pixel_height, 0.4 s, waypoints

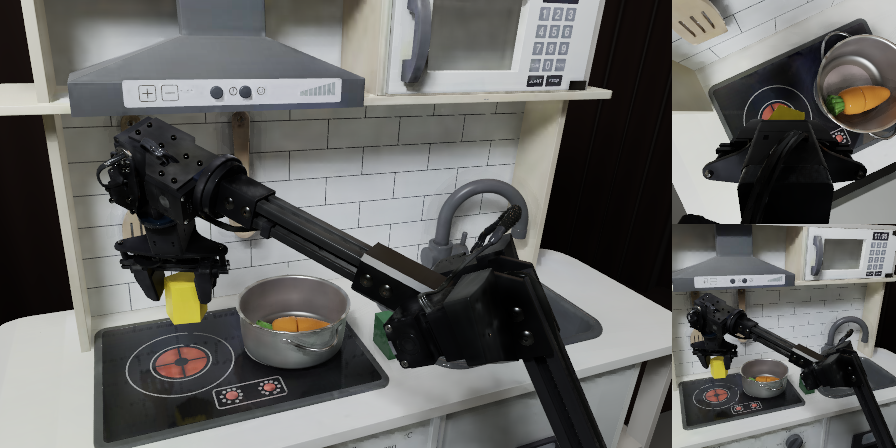R -137 258 462, 3 94 35, 100 -1 -5, 37. Camera 351, 2 38 93, 100 -4 0

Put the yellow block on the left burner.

R164316063502499501463
